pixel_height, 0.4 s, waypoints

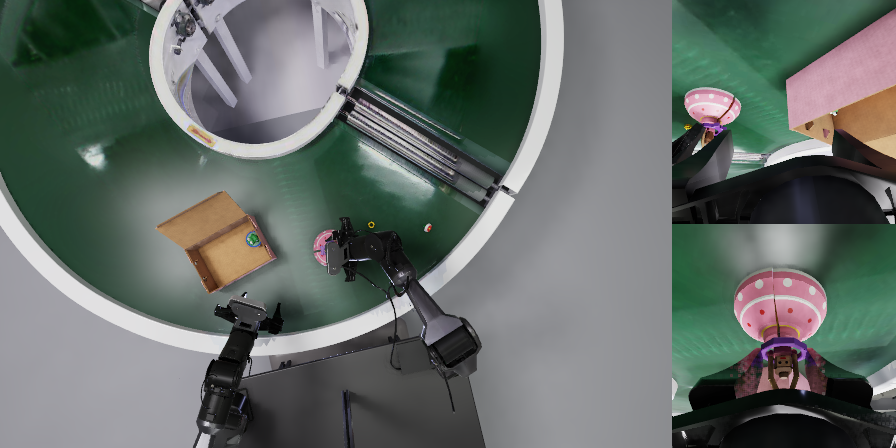R -7 1119 -23, -53 85 -6, 9 -1 -100, 42. L -180 1033 -152, 14 76 63, -97 -4 26, 80. Camera 1189, 1 100 4, 100 -1 0

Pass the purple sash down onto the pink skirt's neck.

R331249070501500500496 L261303156500500500499
